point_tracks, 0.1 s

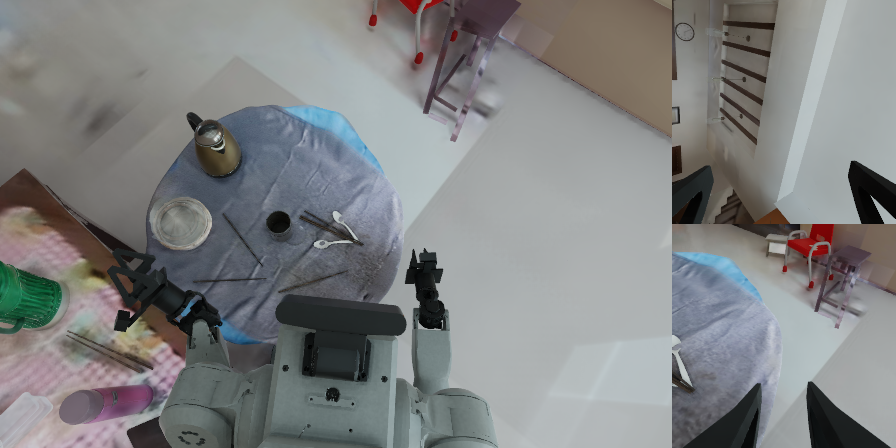R 251 87 1253, -1 -74 68, 100 -3 -1, 30. L -421 74 800, -61 -63 -48, 40 27 -87, 89. Camera 1403, 2 -34 -94
0: (425.5, 286.1, 1.172)
1: (410.9, 253.0, 1.253)
2: (427.5, 252.6, 1.253)
10: (167.3, 296.9, 0.857)
11: (115.6, 273.3, 0.752)
12: (118.9, 253.1, 0.847)

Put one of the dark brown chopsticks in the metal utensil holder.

0: (421.1, 286.3, 1.173)
1: (402.3, 256.6, 1.260)
2: (417.8, 253.3, 1.259)
10: (167.3, 296.9, 0.857)
11: (115.6, 273.4, 0.752)
12: (118.9, 253.1, 0.847)
